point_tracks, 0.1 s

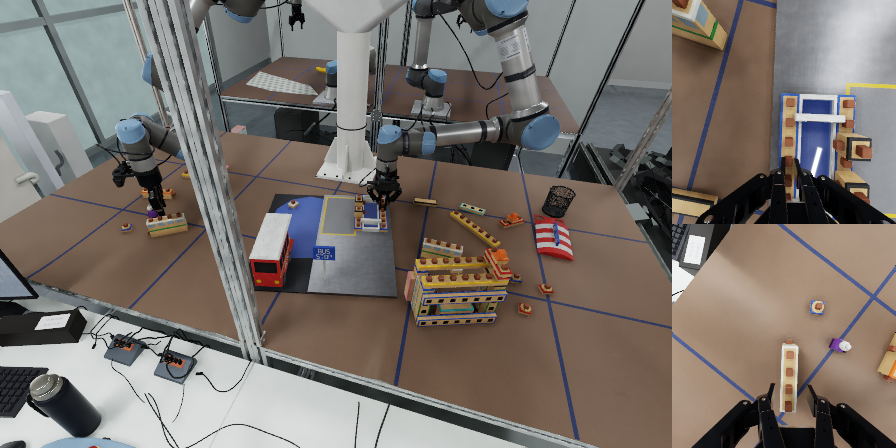R -628 -53 1247, 1 78 63, -32 -59 74, 53. L 183 -68 1358, 0 78 63, -100 -4 5, 17. Camera 842, 0 -78 -62
0: (150.6, 180.8, 1.172)
1: (161.6, 215.1, 1.220)
2: (162.6, 203.7, 1.274)
10: (385.2, 180.6, 1.283)
11: (377.8, 206.6, 1.359)
12: (387.3, 207.0, 1.357)

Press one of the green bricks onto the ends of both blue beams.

0: (151.3, 182.3, 1.176)
1: (162.2, 216.5, 1.224)
2: (163.2, 205.0, 1.278)
10: (385.1, 180.8, 1.284)
11: (376.5, 206.8, 1.360)
12: (388.8, 207.2, 1.357)
